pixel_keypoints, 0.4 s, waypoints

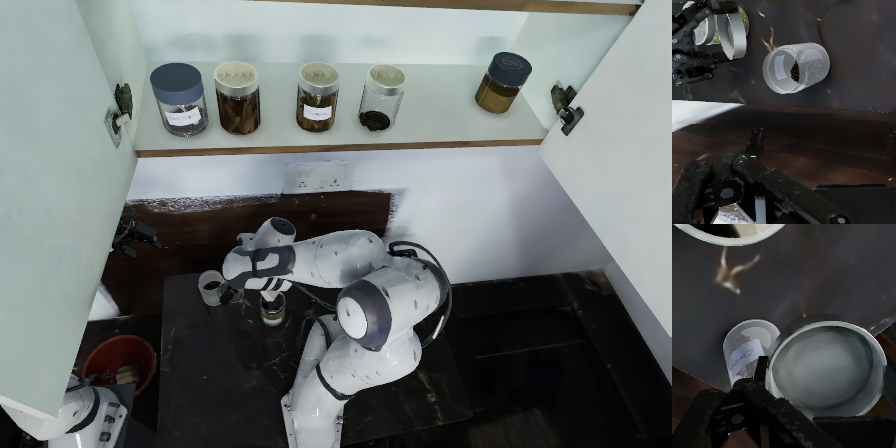R -319 208 1207, -55 60 59, -30 51 -80, 77. L -517 73 1106, 44 48 76, -90 31 32, 88. Camera 1277, 12 -57 -81

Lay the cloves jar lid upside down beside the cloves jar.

R390611517402623521382651550 L267505476272545471311538500
